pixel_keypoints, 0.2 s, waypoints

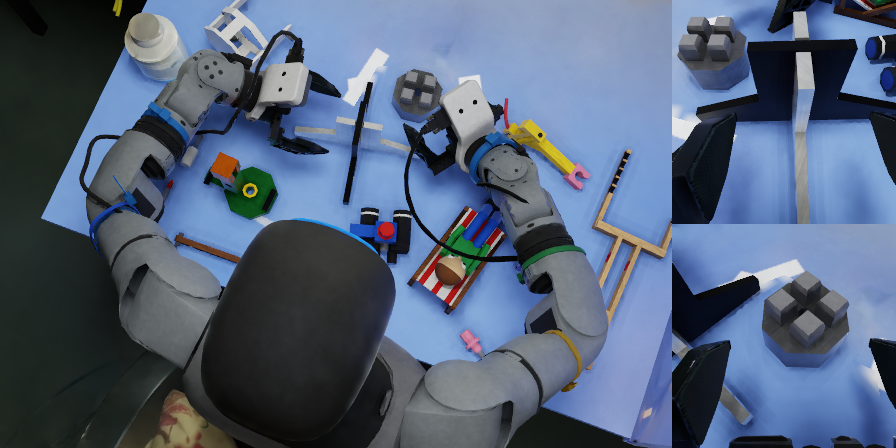R 130 -146 1005, -46 -57 68, 84 -54 12, 80. L -12 -133 989, 86 27 43, -20 96 -20, 74. Camera 1008, 0 -22 -98

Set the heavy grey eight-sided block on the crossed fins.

R651404501566357499632301500 L407300500483400500498295500
